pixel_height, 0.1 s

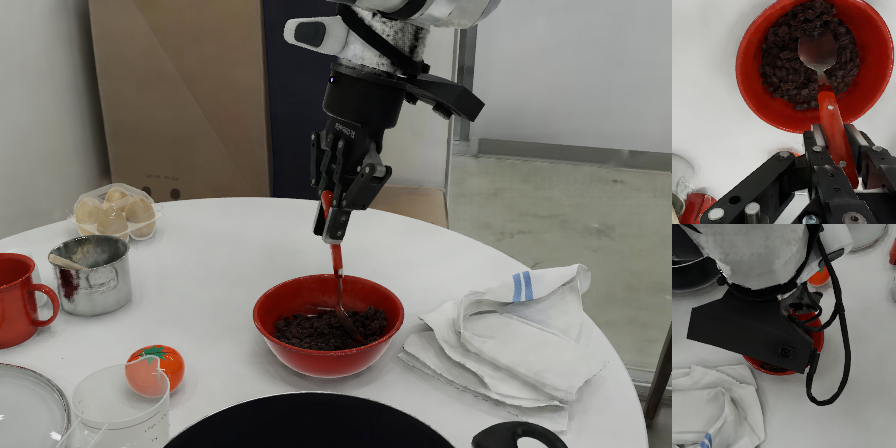R -7 329 697, -25 96 -15, 44 -3 -90, 16. Camera 485, 0 42 91, 100 0 0

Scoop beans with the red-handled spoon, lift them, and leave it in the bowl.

R306239142512501481484
